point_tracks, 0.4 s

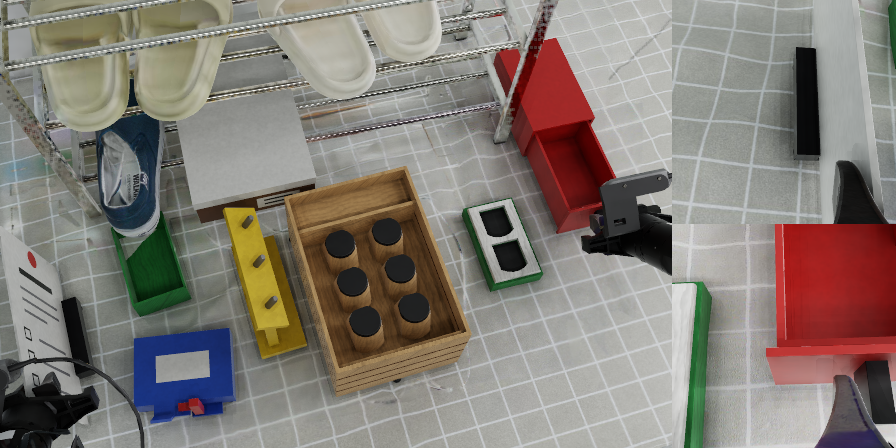R 381 -6 1026, -15 -24 96, 97 -21 10, 34. L -338 188 845, -19 -29 94, 94 -34 8, 21. Camera 997, 0 -44 -90
0: (659.1, 242.4, 0.911)
1: (591.9, 223.7, 1.023)
2: (628.4, 215.7, 1.029)
10: (17.9, 448.5, 0.733)
11: (57.7, 381.7, 0.847)
12: (23.0, 394.6, 0.843)

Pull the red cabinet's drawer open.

0: (670.5, 240.3, 0.847)
1: (588.9, 224.5, 0.958)
2: (641.2, 211.6, 0.966)
10: (13.2, 451.7, 0.724)
11: (54.1, 383.3, 0.838)
12: (18.2, 396.4, 0.835)
